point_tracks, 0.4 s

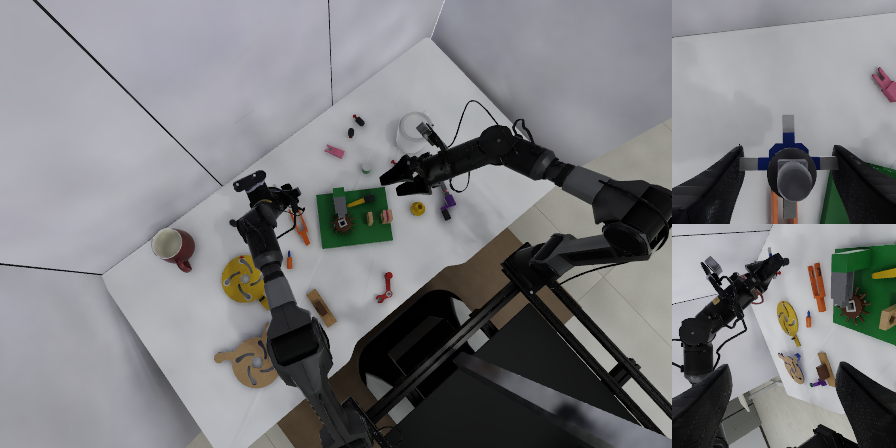R 127 -85 805, -83 30 47, 54 20 82, 76. L -147 -71 956, 7 -32 95, 89 -41 -20, 63. Camera 1022, 0 -20 -98
0: (448.3, 163.7, 0.748)
1: (384.9, 177.9, 0.765)
2: (403.2, 190.5, 0.844)
10: (267.6, 209.8, 0.843)
11: (292.8, 189.6, 0.948)
12: (265.0, 203.5, 0.965)

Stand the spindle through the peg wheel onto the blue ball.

0: (437.9, 167.2, 0.752)
1: (374.8, 178.7, 0.777)
2: (398.0, 209.6, 0.823)
10: (294.8, 225.3, 0.786)
11: (327.4, 195.9, 0.867)
12: (308.9, 213.3, 0.906)
